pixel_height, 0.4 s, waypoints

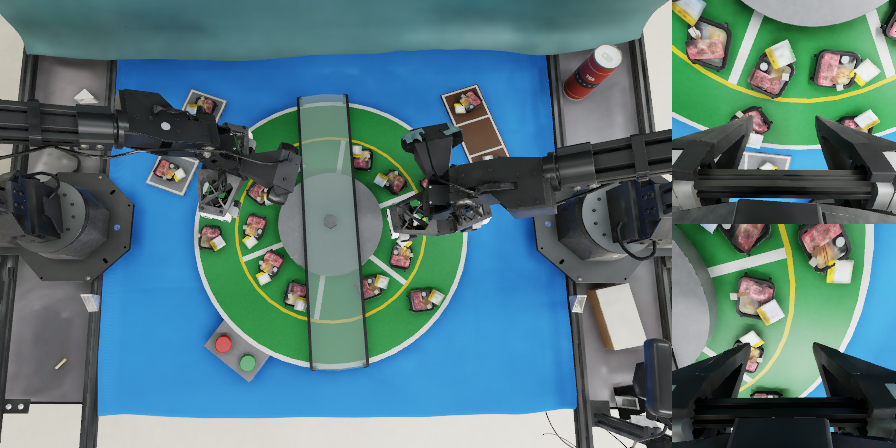R 154 710 162, 1 100 -1, 99 -1 16, 56. L -175 713 233, -1 100 -1, -19 -1 -98, 58. Camera 795, 0 97 23, 100 0 0

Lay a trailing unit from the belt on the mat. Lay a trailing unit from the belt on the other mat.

R424235092501511499501 L237196094500515499501
